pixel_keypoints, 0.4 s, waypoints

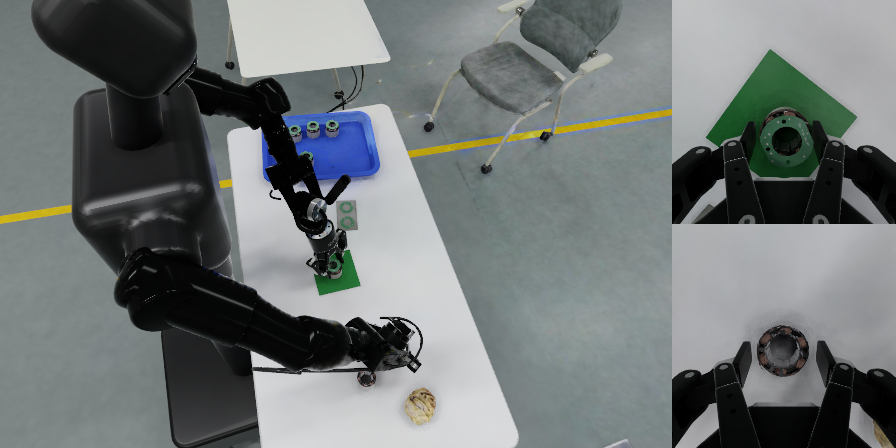R 158 314 1119, 24 28 93, 72 59 -36, 63. L -5 123 1241, 22 67 71, -62 66 -42, 57. Camera 1146, 0 -54 -84

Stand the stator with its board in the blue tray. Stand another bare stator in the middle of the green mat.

R556685508552673504573700509 L488525503491578505505555500
